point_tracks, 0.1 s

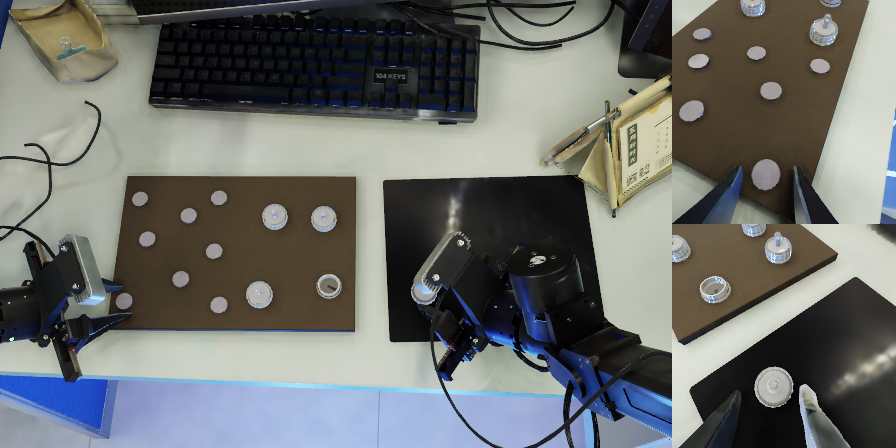R 118 82 863, -59 -15 79, 60 -75 30, 42. L -260 92 878, 74 -6 67, 41 83 -38, 36. Camera 861, -3 -39 -92
0: (519.9, 321.4, 0.768)
1: (423.3, 315.7, 0.853)
2: (453.0, 274.3, 0.872)
10: (9.4, 317.4, 0.798)
11: (122.0, 323.6, 0.867)
12: (107.9, 282.0, 0.888)

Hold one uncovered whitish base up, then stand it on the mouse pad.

0: (503.4, 309.3, 0.760)
1: (403.8, 307.3, 0.841)
2: (431.4, 263.1, 0.860)
10: (9.6, 317.5, 0.798)
11: (122.2, 323.1, 0.868)
12: (108.4, 282.5, 0.888)
